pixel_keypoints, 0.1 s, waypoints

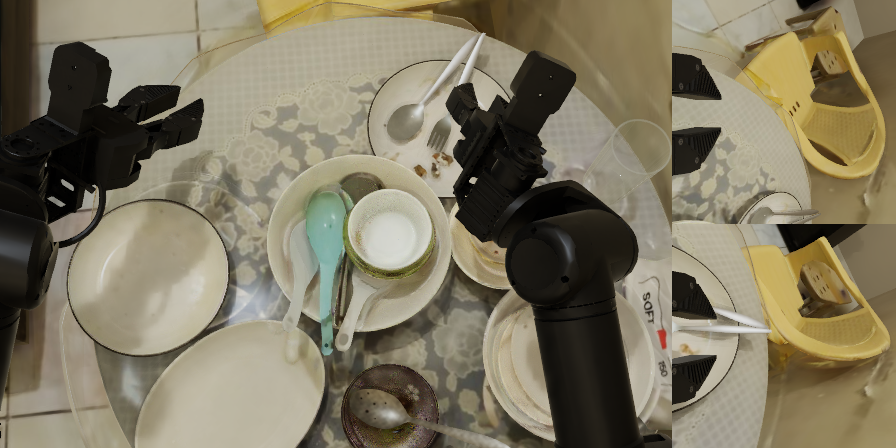R 185 -156 954, 4 -50 86, 92 36 16, 35. L -181 -140 881, 39 -41 82, 85 50 -16, 27. Camera 954, 0 -31 -95

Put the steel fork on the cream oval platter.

R650365510620300510655324509 L283363502362330503332305502
